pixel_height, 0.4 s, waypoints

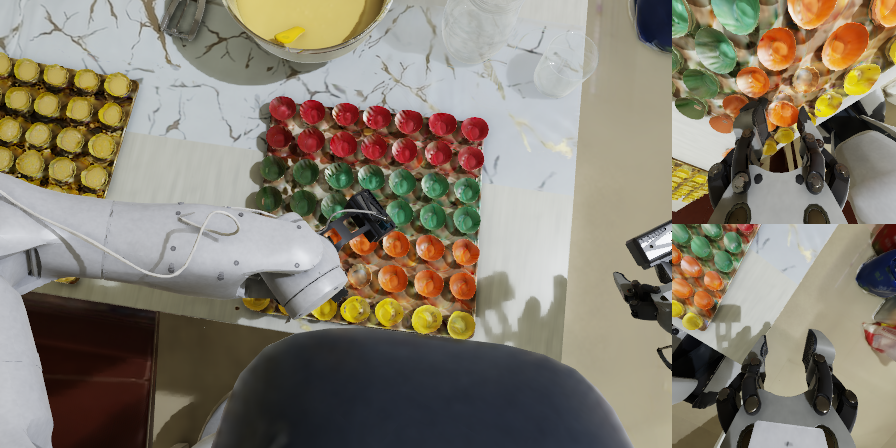R 402 828 104, -21 81 56, 90 -7 43, 52. L -11 925 114, 14 99 10, 60 0 -80, 37. Camera 980, 0 98 20, 100 0 0

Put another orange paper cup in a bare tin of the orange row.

R637270152500500500501 L329272040500500500514
